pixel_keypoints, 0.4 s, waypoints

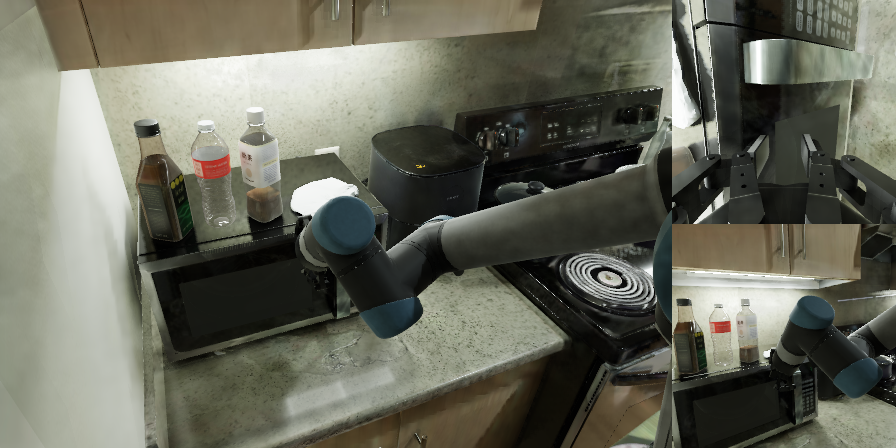R -58 66 829, -24 23 94, 26 95 -17, 32. Camera 748, 0 -84 -55

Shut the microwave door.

R501547408477525426491602417
